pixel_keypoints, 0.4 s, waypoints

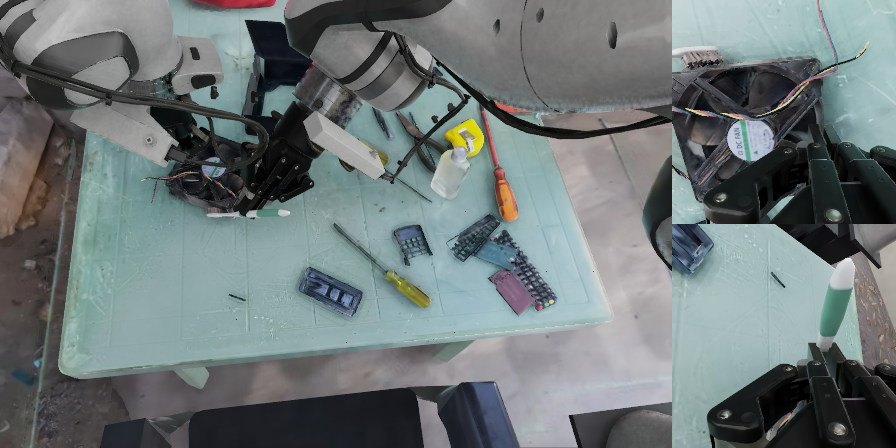R -126 -24 693, -60 77 23, -64 -29 -71, 11. L -249 -116 769, -8 42 90, -89 -43 13, 7. Camera 704, 7 -43 -90

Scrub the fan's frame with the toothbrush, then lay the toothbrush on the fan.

R449362494408465490396458500 L329322500343390499354398500
